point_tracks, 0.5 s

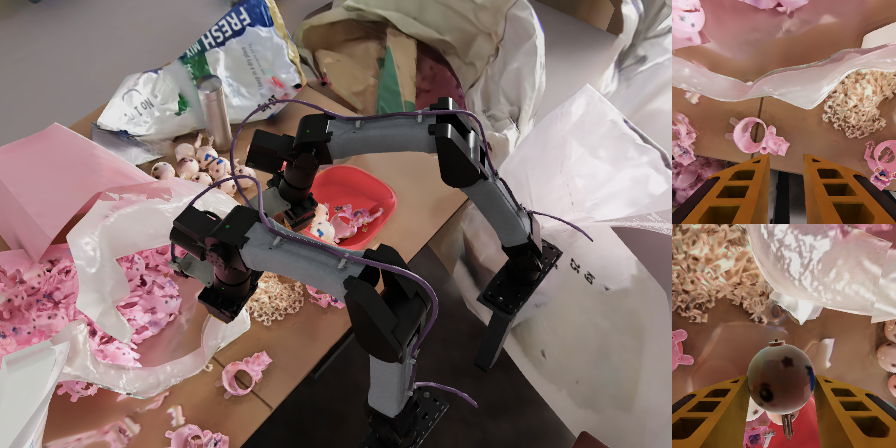R -104 -13 1289, -27 54 80, -62 -73 29, 43. L -184 141 1110, -18 52 83, 46 -70 54, 19. Camera 1137, 0 -60 -80
0: (296.9, 181.8, 1.194)
1: (293.2, 228.9, 1.280)
2: (274.4, 206.2, 1.298)
10: (232.6, 273.8, 1.010)
11: (235.4, 297.1, 1.121)
12: (222.9, 314.6, 1.100)

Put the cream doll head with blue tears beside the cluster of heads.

0: (264.3, 166.8, 1.279)
1: (242.2, 198.3, 1.368)
2: (240.9, 189.9, 1.375)
10: (281.6, 241.1, 1.105)
11: (300.9, 269.3, 1.210)
12: (280.1, 280.6, 1.200)
